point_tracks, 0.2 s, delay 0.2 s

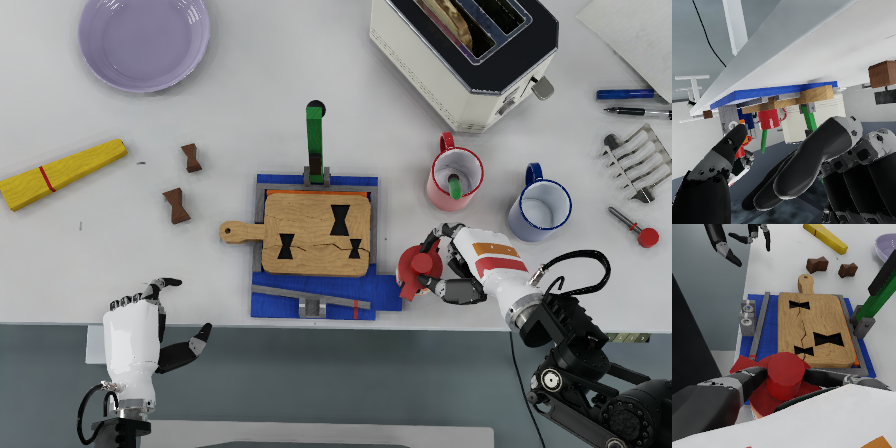R 111 52 1143, -83 4 55, 5 -99 15, 26, tips -50 108 195, -57 156 213, -54 106 159, -75 108 152, -95 111 146. L -199 111 1214, 73 -47 50, -55 -84 1, 64, tips 33 96 188, 36 189 197, 42 129 142, 58 138 132, 77 145 123. Camera 1260, 0 -22 -97
0: (510.3, 263.3, 1.076)
1: (421.7, 282.5, 1.139)
2: (423.0, 247.2, 1.146)
3: (-0.050, 0.108, 0.195)
4: (-0.057, 0.156, 0.213)
5: (-0.054, 0.106, 0.159)
6: (-0.075, 0.108, 0.152)
7: (-0.095, 0.111, 0.146)
10: (115.1, 353.3, 1.155)
11: (173.2, 279.6, 1.215)
12: (206.9, 331.1, 1.214)
13: (0.033, 0.096, 0.188)
14: (0.036, 0.189, 0.197)
15: (0.042, 0.129, 0.142)
16: (0.058, 0.138, 0.132)
17: (0.077, 0.145, 0.123)

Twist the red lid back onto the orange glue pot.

0: (545.9, 267.1, 1.088)
1: (456.2, 273.5, 1.152)
2: (457.1, 258.2, 1.155)
4: (-0.057, 0.155, 0.213)
10: (115.2, 353.1, 1.154)
11: (172.1, 277.6, 1.214)
12: (208.0, 332.7, 1.214)
13: (0.033, 0.096, 0.189)
14: (0.036, 0.188, 0.197)
